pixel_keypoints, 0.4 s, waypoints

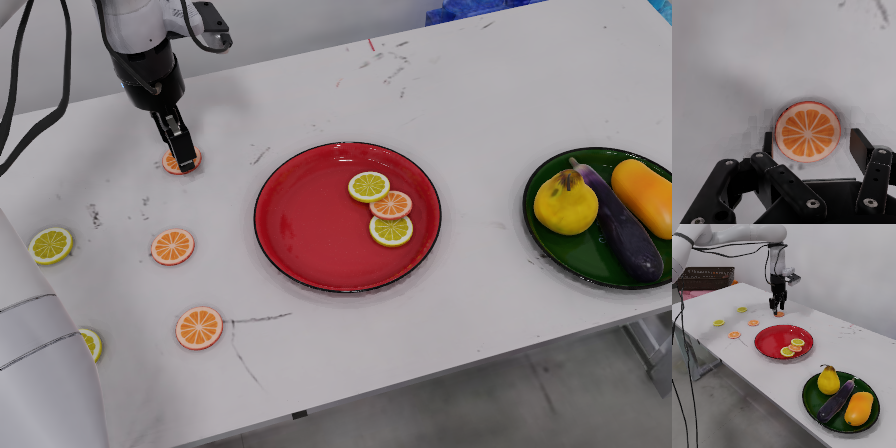R -230 -106 928, 4 58 81, 47 71 -53, 67. Camera 707, -4 -58 -81

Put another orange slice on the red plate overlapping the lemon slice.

R325309514337372511356426515
